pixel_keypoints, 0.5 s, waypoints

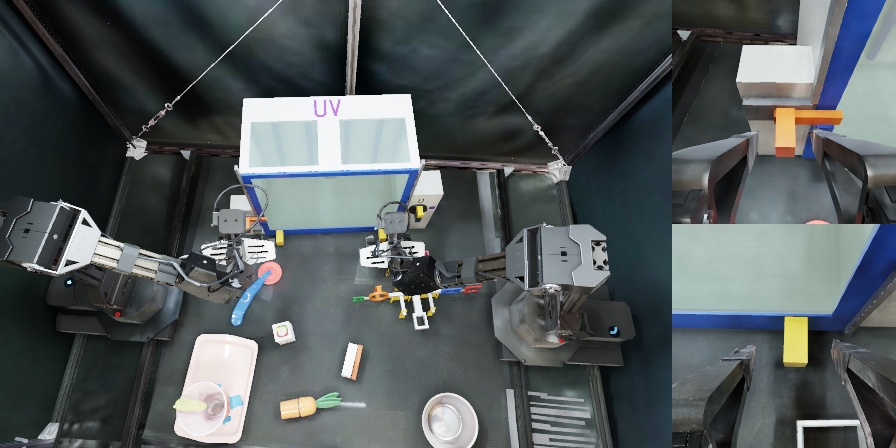R 120 33 1035, -10 -42 90, 99 -9 6, 50. L -209 10 945, -3 -53 85, 100 -4 1, 37. Camera 1000, 1 -39 -92

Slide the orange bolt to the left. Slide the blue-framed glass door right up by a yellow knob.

R556552508541518509551517506 L401551500414504499406505499
